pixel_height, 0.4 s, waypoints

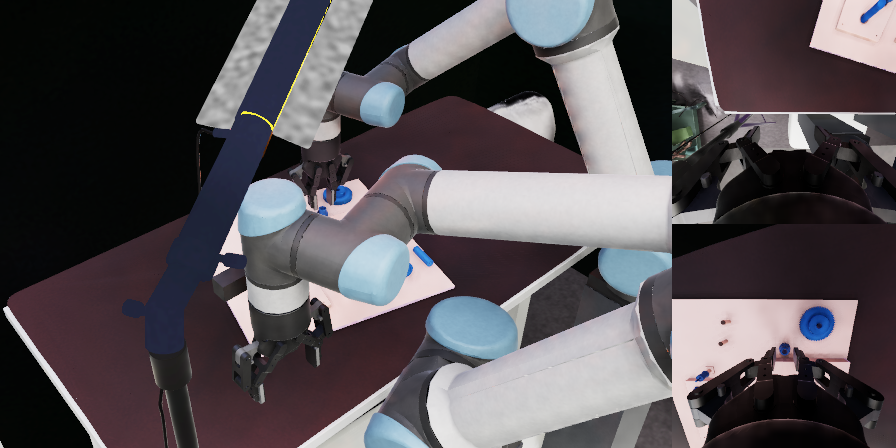R -33 874 1215, 0 100 0, 90 0 44, 29. L -71 775 667, 1 100 0, 75 -1 66, 85. Camera 925, 0 61 79, 100 1 0

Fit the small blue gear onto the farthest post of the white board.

R322203039500500500501 L286377151500501500500
